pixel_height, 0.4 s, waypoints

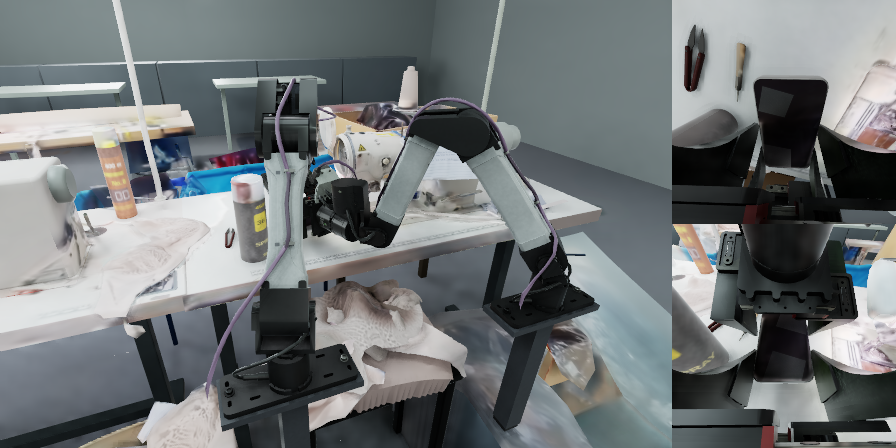R -73 415 838, -60 8 80, 80 -2 60, 77. L -105 413 878, -28 90 34, 79 1 61, 86. Camera 480, 0 46 89, 100 0 0

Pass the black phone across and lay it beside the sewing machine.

R307219064500500500459 L296210069501500500501
